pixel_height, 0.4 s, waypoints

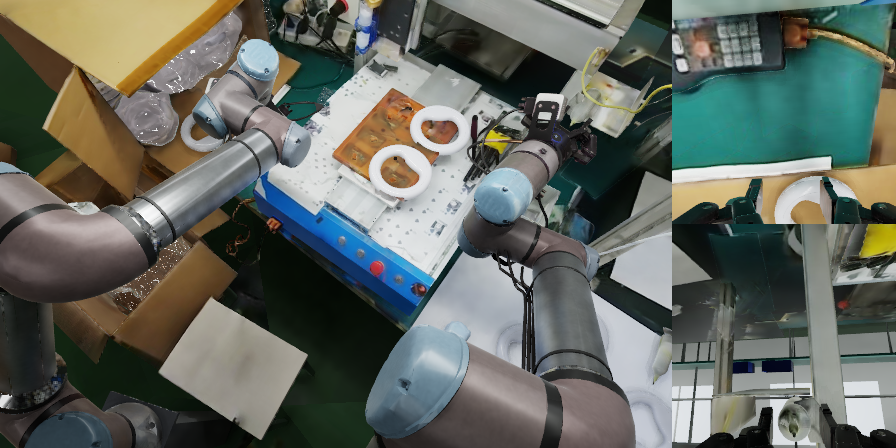R 453 635 502, 67 24 70, -72 -1 69, 40. L -229 860 664, -28 93 24, -66 -1 -75, 49. Camera 994, 0 91 41, 100 0 0

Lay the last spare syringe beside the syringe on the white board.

R578116359500500500499 L247124134500500500499
